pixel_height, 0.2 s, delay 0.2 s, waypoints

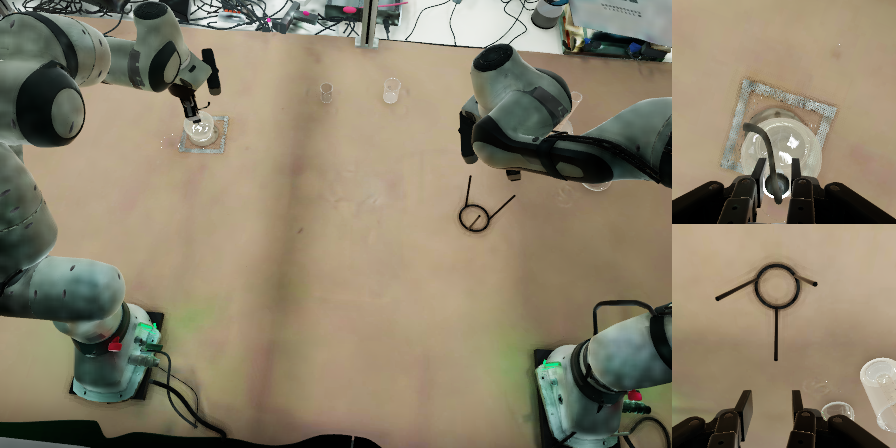R 422 978 601, 38 92 -8, 7 5 100, 36. L -356 1108 840, 1 100 0, 27 -1 -96, 24. Camera 1211, 2 90 43, 100 -2 0

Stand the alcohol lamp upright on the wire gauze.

R515169233500500499499 L197116083500500503477
